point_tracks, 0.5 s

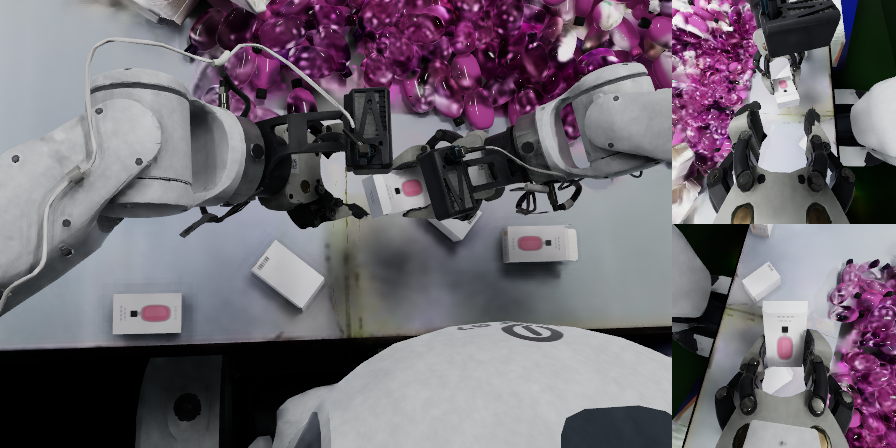R 80 -39 785, -83 26 50, -27 -96 5, 51. L 17 -46 681, 68 5 74, 6 99 -12, 56. Camera 857, 21 -12 -97
0: (500.9, 159.7, 0.726)
1: (412.0, 219.6, 0.784)
2: (395.6, 162.0, 0.787)
10: (263.7, 165.7, 0.593)
11: (354.9, 215.4, 0.677)
12: (350.4, 142.4, 0.686)

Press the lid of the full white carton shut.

0: (522.0, 193.5, 0.724)
1: (416.1, 230.9, 0.767)
2: (414.1, 173.0, 0.774)
10: (297.4, 177.7, 0.608)
11: (382.2, 227.9, 0.691)
12: (380.2, 155.8, 0.699)
